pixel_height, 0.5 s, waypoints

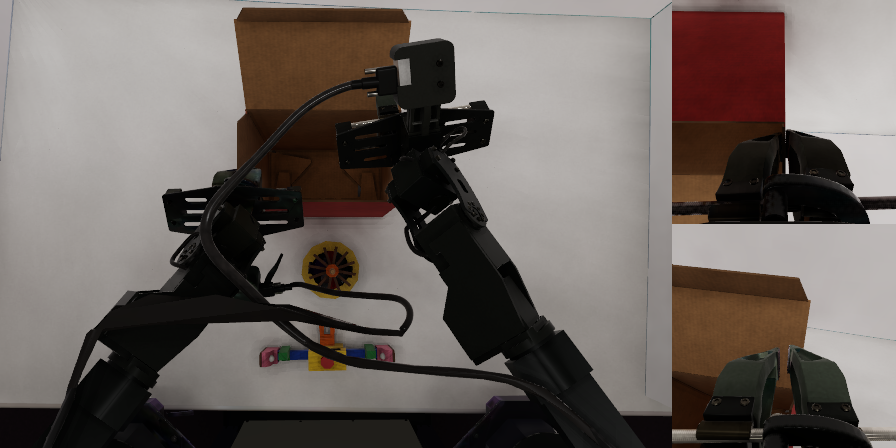R 74 527 186, -11 61 78, 99 0 15, 5. L -105 623 105, -1 84 54, -100 0 -1, 3. Camera 854, 1 100 7, 100 -1 0

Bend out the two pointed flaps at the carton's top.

R409129328460510498514 L246175231501500500525
